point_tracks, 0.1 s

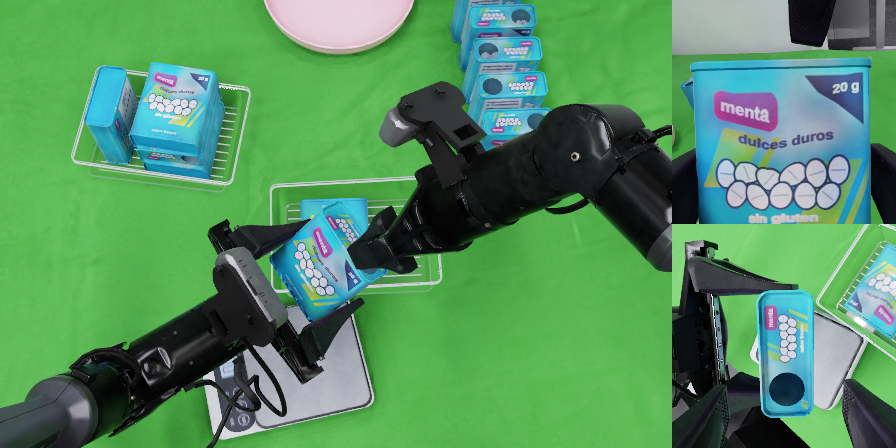R 41 13 743, -62 30 72, 64 -34 69, 61. L -10 38 799, 78 -46 42, 54 83 -11, 81. Camera 948, 0 -39 -92
0: (485.5, 194.1, 0.656)
1: (354.6, 256.0, 0.715)
2: (409.7, 223.8, 0.771)
10: (218.7, 329.1, 0.749)
11: (355.0, 309.1, 0.794)
12: (297.0, 219.7, 0.805)

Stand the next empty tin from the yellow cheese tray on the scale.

0: (477.4, 195.2, 0.662)
1: (348.5, 256.4, 0.721)
2: (403.1, 224.6, 0.776)
10: (218.7, 329.1, 0.749)
11: (353.2, 306.4, 0.794)
12: (298.7, 222.4, 0.804)
